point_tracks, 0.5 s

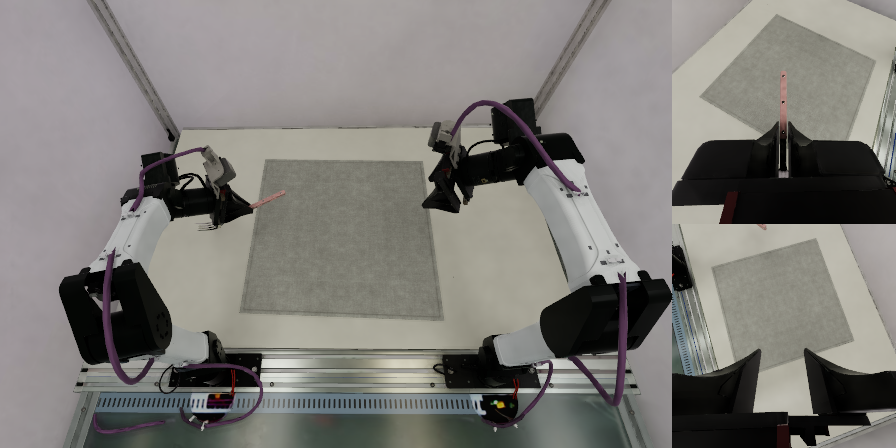R 197 -70 731, -76 8 65, 31 -82 47, 65. L -208 -40 821, 83 -15 54, 47 73 -50, 10. Camera 852, -2 -51 -86
0: (490.3, 181.3, 0.654)
1: (426.4, 206.9, 0.711)
2: (434.1, 175.1, 0.752)
10: (193.8, 213.8, 0.756)
11: (249.5, 211.4, 0.814)
12: (245.2, 202.3, 0.829)

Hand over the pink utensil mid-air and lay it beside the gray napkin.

0: (490.4, 185.2, 0.657)
1: (427.1, 211.3, 0.713)
2: (434.3, 179.7, 0.755)
10: (183.8, 235.7, 0.795)
11: (222.6, 213.8, 0.886)
12: (216.3, 211.1, 0.891)
